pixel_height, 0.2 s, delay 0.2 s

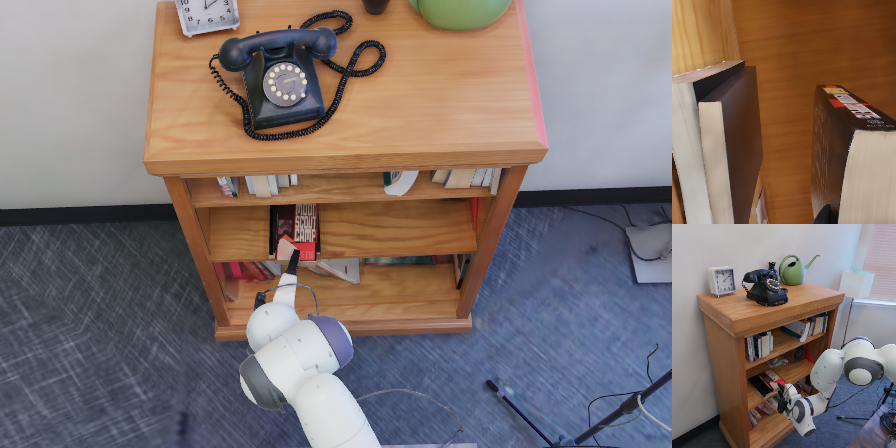R -105 1952 880, 20 1 98, 11 -99 -2, 28. Camera 2061, 0 89 45, 100 0 0

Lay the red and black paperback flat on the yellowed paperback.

R295260099500499500472
